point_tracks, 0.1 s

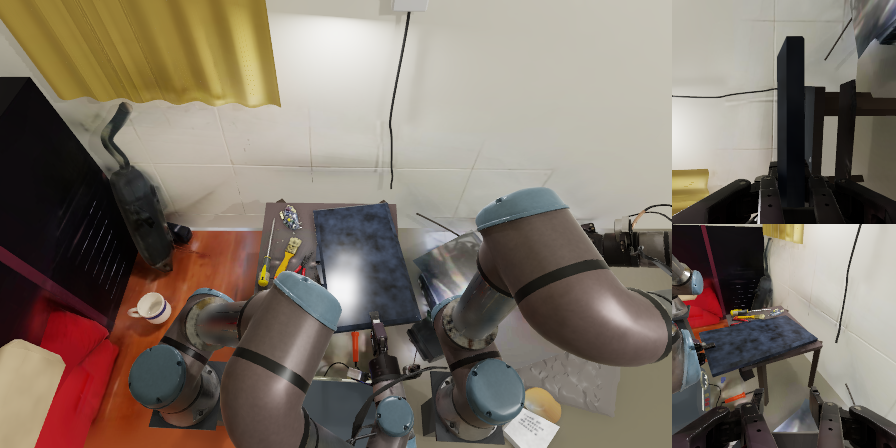R 510 63 904, -74 5 67, 41 -76 51, 50. L 104 258 1026, -13 -79 61, 0 61 79, 24. Camera 1044, 0 -55 -83
0: (608.4, 249.7, 0.823)
1: (545.5, 261.6, 0.886)
2: (549.1, 238.7, 0.922)
10: (382.9, 362.5, 0.953)
11: (373.3, 321.6, 1.044)
12: (374.6, 314.9, 1.008)

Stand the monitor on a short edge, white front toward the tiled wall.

0: (608.3, 249.8, 0.824)
1: (545.5, 261.8, 0.886)
2: (549.1, 238.7, 0.922)
10: (385.9, 338.7, 0.870)
11: (375.1, 301.0, 0.969)
12: (375.4, 295.9, 0.956)
